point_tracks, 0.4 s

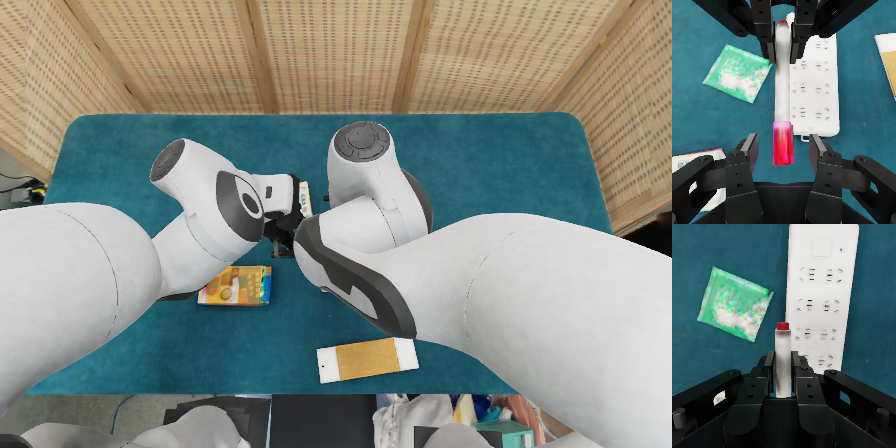R 36 21 761, 1 38 93, 0 93 -38, 13. L -65 24 764, 49 34 80, 0 92 -39, 45. Camera 854, 0 -37 -93
0: (355.7, 210.3, 0.649)
1: (353.5, 226.9, 0.767)
2: (353.9, 242.4, 0.754)
10: (266.3, 214.9, 0.667)
11: (303.6, 251.2, 0.751)
12: (304.5, 221.2, 0.776)

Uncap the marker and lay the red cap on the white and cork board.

0: (355.7, 210.3, 0.650)
1: (353.6, 229.9, 0.765)
2: (353.8, 239.3, 0.757)
10: (266.8, 215.7, 0.671)
11: (304.9, 250.4, 0.755)
12: (305.4, 220.3, 0.779)
